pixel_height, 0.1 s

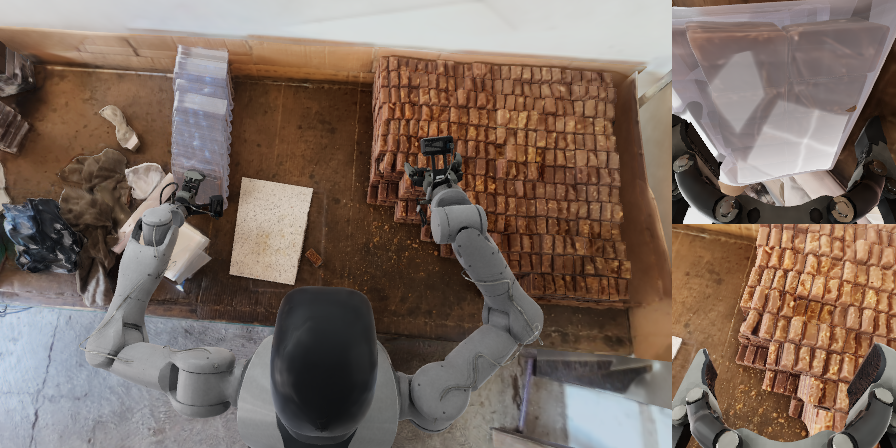R 235 960 397, -7 57 82, 99 -3 11, 121. L -444 1238 416, 19 69 70, -18 73 -66, 121. Camera 1290, 0 97 23, 100 0 0

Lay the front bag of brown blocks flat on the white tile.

L201192042499500500500
